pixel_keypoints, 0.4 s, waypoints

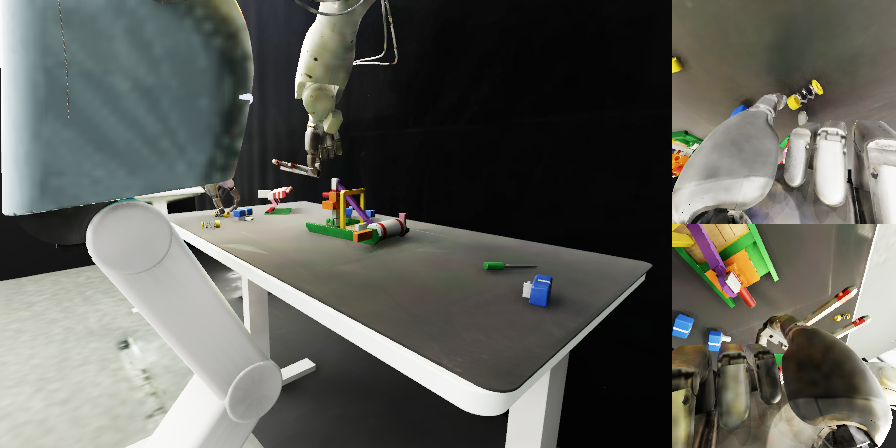R -55 -138 963, -6 100 7, -37 4 -93, 12, tips -33 -86 198, -30 -102 197, -18 -75 101, 2 -78 93, 20 -85 82. L -363 -45 1154, 1 98 18, 30 -18 94, 31, tips -47 81 196, -47 121 197, -21 77 100, 0 79 94, 18 86 83. Camera 200, 0 -98 -19

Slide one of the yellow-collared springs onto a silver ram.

R483360500482426494479425506t500500500i500500500r500500500 L388431503394484499387486507
